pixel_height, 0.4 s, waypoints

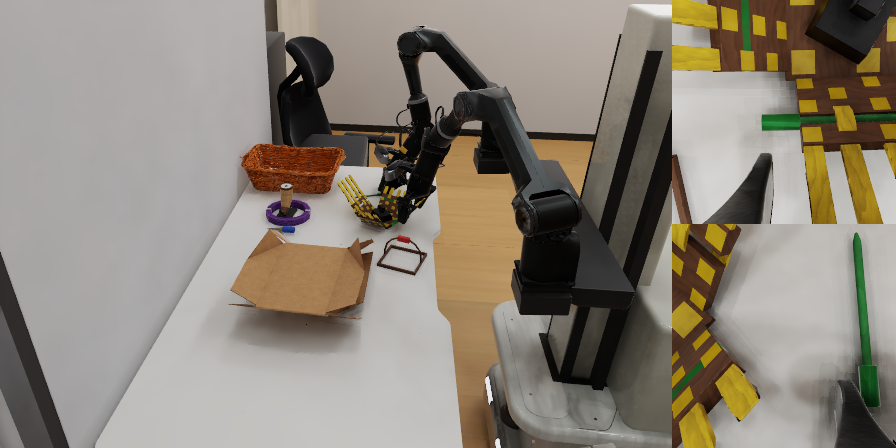R 145 741 1519, -50 86 -10, -19 0 98, 26. L 200 705 1321, -21 97 14, 53 0 85, 98. Camera 758, 0 49 87, 100 0 0

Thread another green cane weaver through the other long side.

R383191017500500500474 L410211053500500500432
